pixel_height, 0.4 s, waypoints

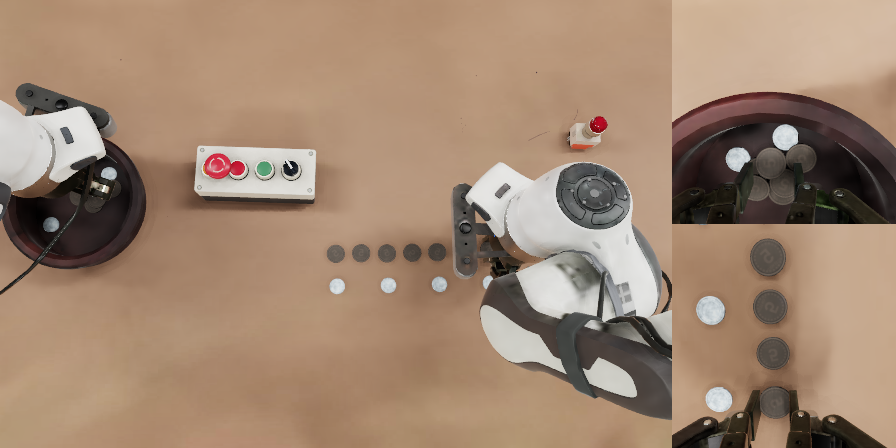R 259 875 124, 0 100 0, -1 0 100, 28. L -357 848 215, -1 100 7, 95 3 -32, 38. Camera 892, 2 98 18, 100 -2 0

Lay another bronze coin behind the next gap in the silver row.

R491250018500500500473 L091183036501500502501
